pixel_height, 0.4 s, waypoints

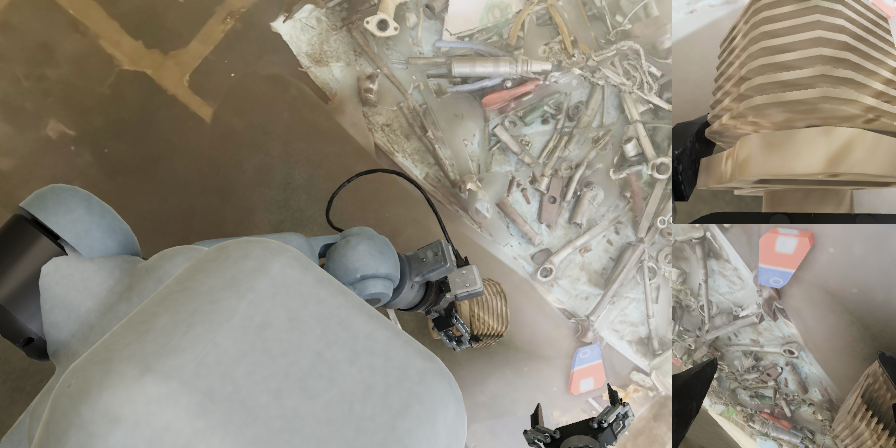R 341 1223 -47, 18 82 54, -88 38 -29, 101. L 209 1292 73, 60 79 -15, 20 -32 -92, 93. Camera 1373, 0 99 16, 100 0 0

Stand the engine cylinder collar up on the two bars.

R574395150500500500501 L466312099482478514478
